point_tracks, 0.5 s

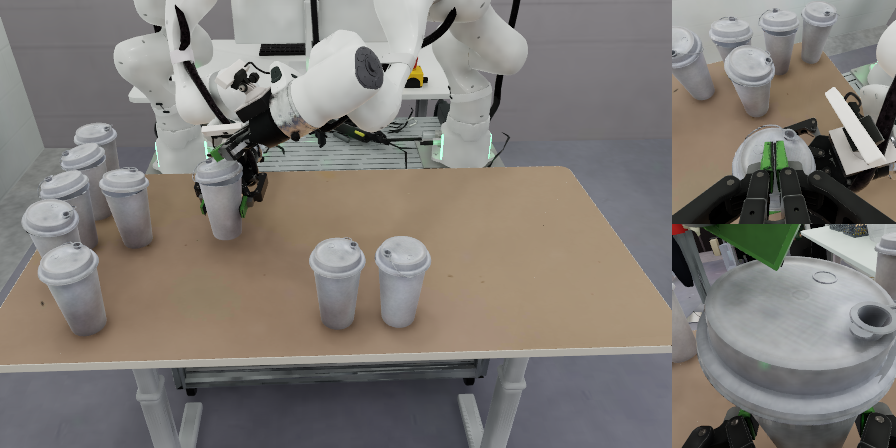R -222 -25 1121, -12 77 -63, -99 -7 11, 69. L -216 -130 1059, -78 31 54, 31 -56 77, 0. Camera 729, 0 -81 -58
0: (236.5, 167.9, 1.197)
1: (244.4, 212.9, 1.116)
2: (200.3, 209.7, 1.126)
10: (265.3, 127.4, 0.994)
11: (221.4, 151.2, 1.067)
12: (216.3, 156.2, 1.052)

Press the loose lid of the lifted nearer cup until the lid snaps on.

0: (236.7, 168.2, 1.197)
1: (235.0, 212.6, 1.119)
2: (210.2, 210.8, 1.124)
10: (265.1, 135.8, 1.004)
11: (221.6, 158.8, 1.076)
12: (216.5, 164.0, 1.061)
